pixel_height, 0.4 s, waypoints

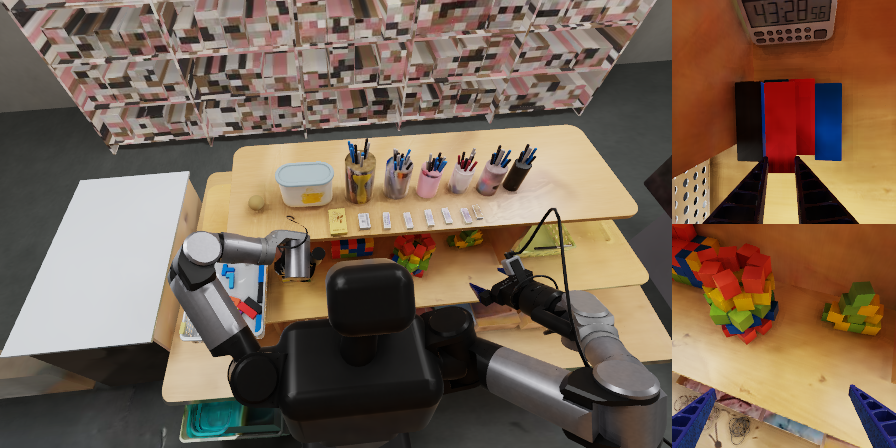R 420 948 462, -37 59 72, 89 0 46, 103. L -165 1068 550, -17 92 36, 99 14 10, 23. Camera 1151, -2 82 57, 100 2 0

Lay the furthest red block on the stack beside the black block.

L293271076500500500477
